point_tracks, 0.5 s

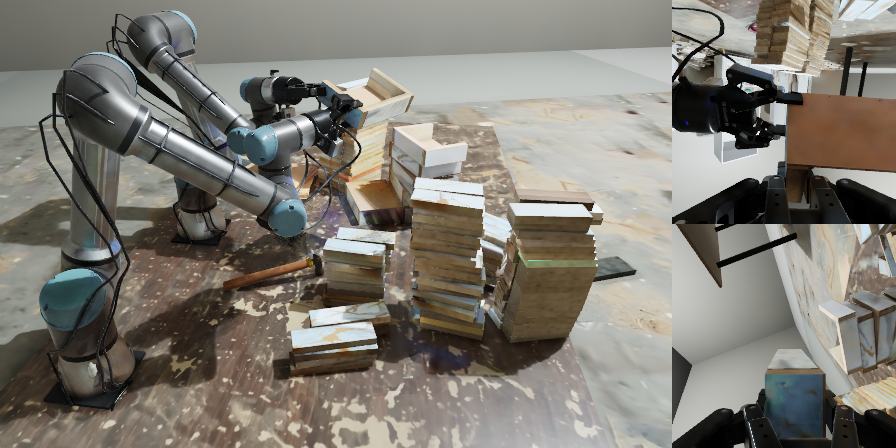R 46 -276 1212, 67 -37 64, -27 68 68, 55. L -28 -342 1247, 73 18 -65, 67 -31 67, 19. Camera 819, 0 -86 -51
0: (320.9, 125.3, 1.136)
1: (358.8, 100.9, 1.187)
2: (349.9, 125.8, 1.238)
10: (293.5, 90.8, 1.325)
11: (330.4, 90.0, 1.260)
12: (319.8, 91.8, 1.233)

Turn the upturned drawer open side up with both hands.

0: (327.1, 122.9, 1.130)
1: (362.0, 105.1, 1.194)
2: (359.7, 117.7, 1.215)
10: (298.5, 102.9, 1.343)
11: (330.7, 94.5, 1.263)
12: (325.3, 95.5, 1.250)
